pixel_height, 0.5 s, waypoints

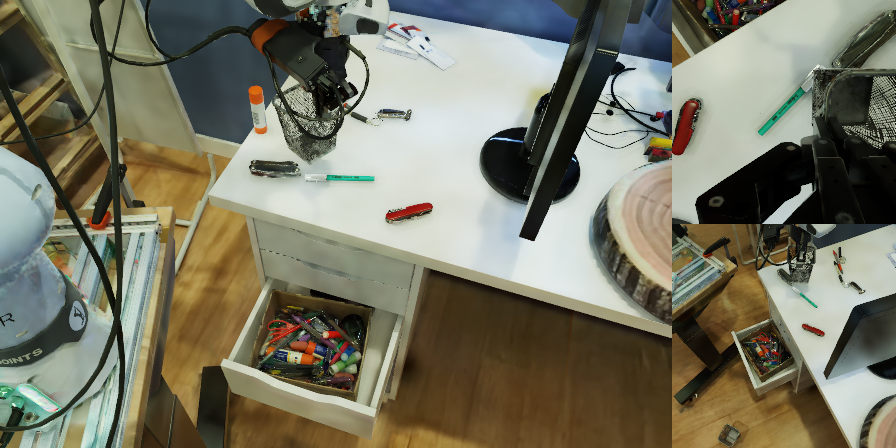R -21 573 696, -3 100 3, -67 -5 74, 5. Camera 749, 0 78 62, 100 0 0

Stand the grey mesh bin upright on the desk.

R350106112501499499495
